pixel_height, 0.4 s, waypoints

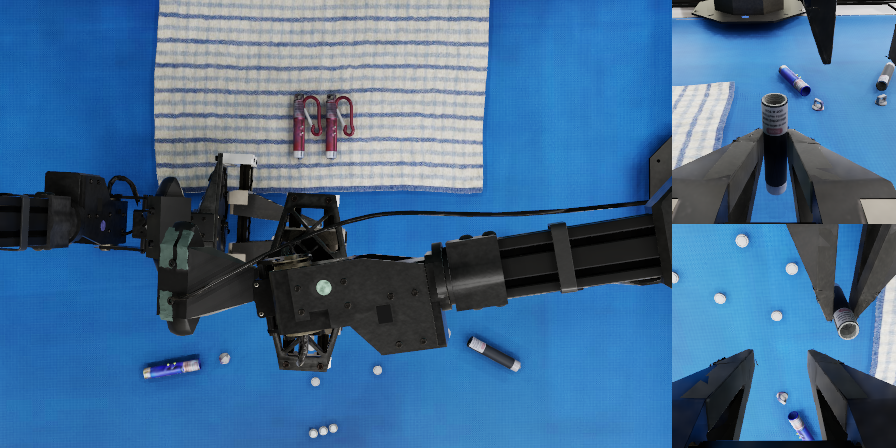R -14 740 -51, 3 100 1, 5 -2 100, 27. L -19 793 -11, 100 1 -5, -5 0 -100, 10. Camera 860, 1 100 0, 100 -1 0

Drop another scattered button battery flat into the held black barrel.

R315381038500499501501 L310232068500500500490
